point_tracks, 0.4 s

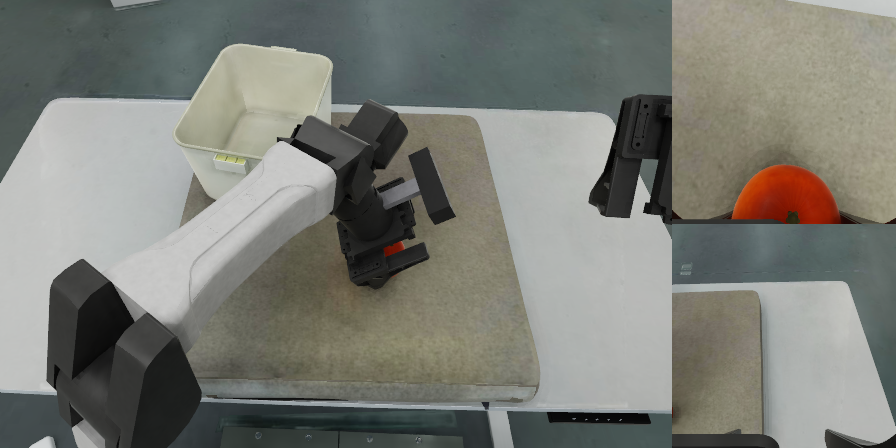R 299 -22 430, 8 -21 97, 100 7 -7, 73. L 49 54 620, 47 46 75, 14 80 -58, 69. Camera 611, 1 -56 -83
0: (734.8, 228.7, 0.313)
1: (587.7, 198.5, 0.433)
2: (684.9, 204.8, 0.427)
10: (329.7, 223.2, 0.529)
11: (376.3, 288.8, 0.594)
12: (364.5, 236.2, 0.645)

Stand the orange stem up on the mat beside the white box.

0: (734.7, 228.5, 0.313)
1: (587.7, 198.7, 0.433)
2: (684.9, 204.8, 0.427)
10: (325.9, 214.6, 0.497)
11: (390.1, 264.0, 0.567)
12: (369.4, 219.7, 0.608)
